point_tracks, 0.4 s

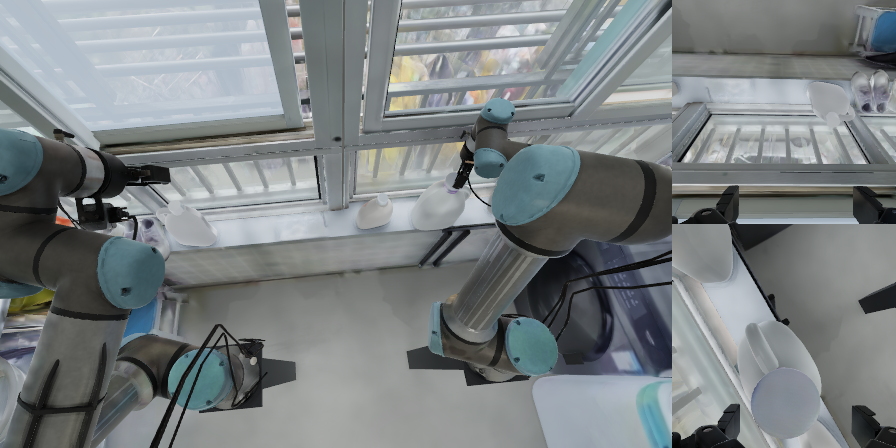R 413 -157 1106, 2 41 91, -43 83 -36, 88. L -386 -86 661, -5 -6 100, -99 10 -4, 88. Camera 1339, -1 -40 -92
0: (472.3, 155.6, 0.997)
1: (464.0, 164.6, 1.126)
2: (454.6, 189.7, 1.087)
10: (103.8, 175.7, 0.541)
11: (115.6, 183.7, 0.659)
12: (170.3, 178.4, 0.663)

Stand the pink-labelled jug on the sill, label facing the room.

0: (440.4, 161.1, 0.983)
1: (439.0, 173.0, 1.108)
2: (421.0, 192.5, 1.077)
